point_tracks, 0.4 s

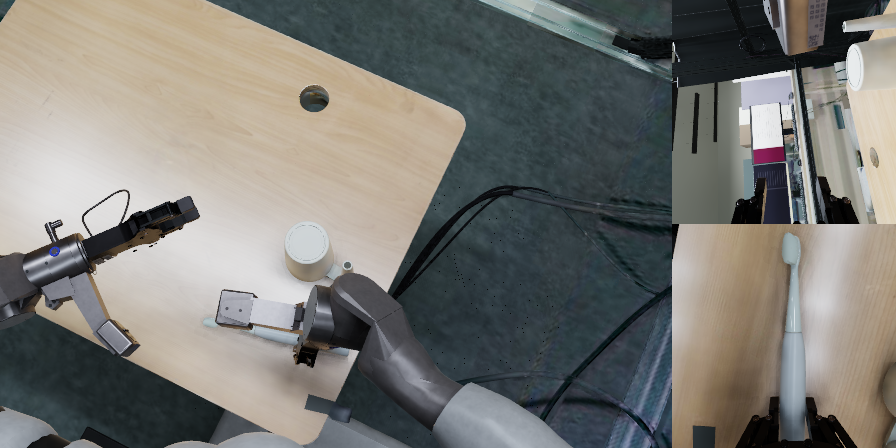R -50 171 1214, -22 24 94, 20 -94 29, 24. L -198 -18 1083, 91 -40 12, -4 21 98, 47. Camera 1227, 0 -30 -95
0: (318.7, 329.3, 1.101)
1: (299.2, 353.5, 1.208)
2: (305.4, 324.7, 1.221)
10: (101.1, 247.1, 1.068)
11: (189.9, 215.9, 1.116)
12: (182.9, 204.7, 1.050)

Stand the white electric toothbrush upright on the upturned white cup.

0: (318.6, 328.1, 1.095)
1: (300.8, 345.2, 1.205)
2: (303.8, 332.0, 1.211)
10: (101.1, 246.9, 1.069)
11: (189.9, 215.8, 1.116)
12: (182.7, 204.4, 1.050)
